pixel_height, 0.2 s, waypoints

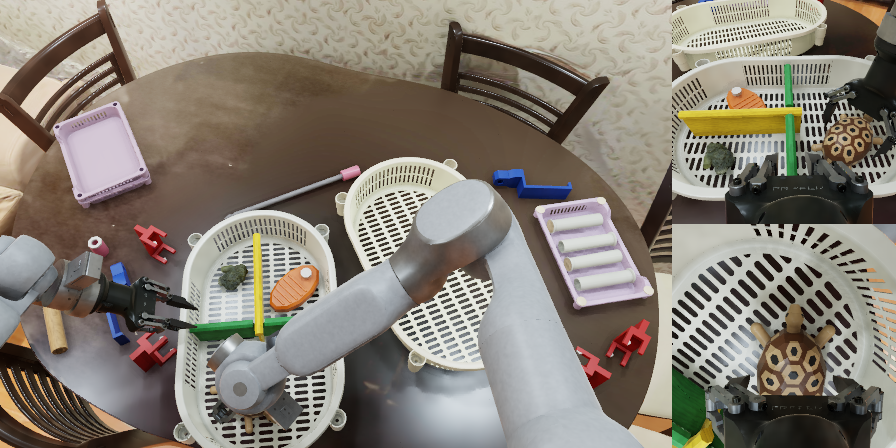R -172 1001 257, -20 96 17, -64 0 -77, 98. L -260 896 360, 69 72 6, 9 0 -100, 33. Camera 1026, 0 85 53, 100 0 0

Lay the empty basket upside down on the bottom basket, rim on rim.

R245391038500500500501 L192317130500500500501
